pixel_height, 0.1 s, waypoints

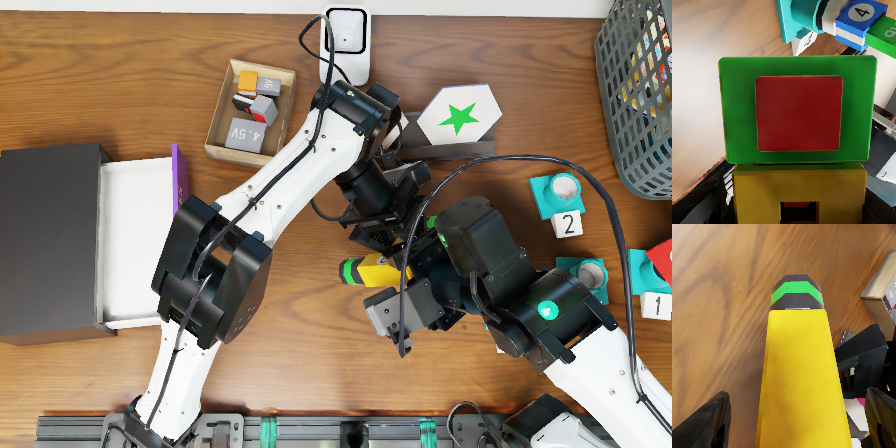R 98 708 181, -47 82 33, -46 -55 70, 62. L 112 741 222, 55 63 -55, 68 -72 -13, 51. Camera 900, 2 94 33, 100 -2 0

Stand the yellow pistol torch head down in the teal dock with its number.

R403271192500502499501 L408248159499500500460
